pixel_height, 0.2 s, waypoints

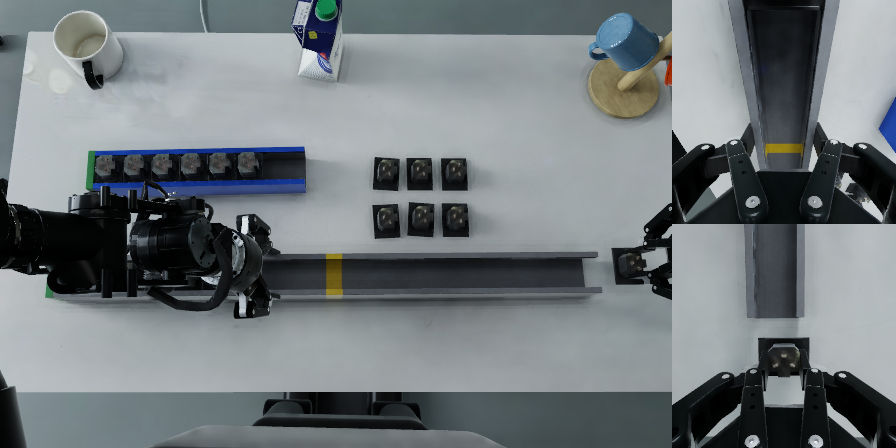R 446 822 136, -26 97 0, 0 0 100, 32. L -85 849 123, 31 95 0, -1 0 100, 62. Camera 904, 1 97 23, 100 -1 0

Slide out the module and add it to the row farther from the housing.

R637245085501500499493 L273274056501500500493
